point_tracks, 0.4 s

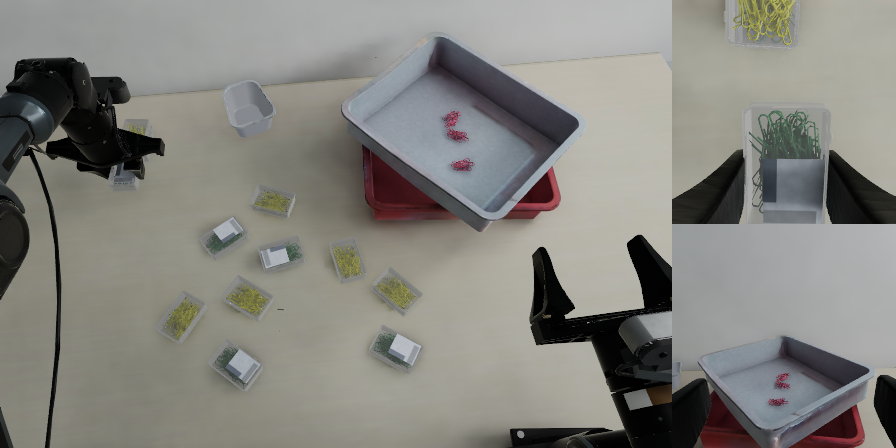R 264 34 513, -14 -88 46, 99 -12 8, 100. L -337 -86 792, -2 36 93, 100 -3 3, 42. Camera 721, 1 -49 -87
0: (640.0, 374.5, 0.458)
1: (536.0, 263.5, 0.509)
2: (646.1, 249.6, 0.518)
10: (91.1, 129.8, 0.680)
11: (144.1, 169.6, 0.793)
12: (105.0, 170.7, 0.791)

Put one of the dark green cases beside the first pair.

0: (640.0, 374.5, 0.458)
1: (536.1, 263.5, 0.509)
2: (646.2, 249.5, 0.518)
10: (91.6, 130.9, 0.701)
11: (130.1, 169.6, 0.813)
12: (117.8, 170.0, 0.813)
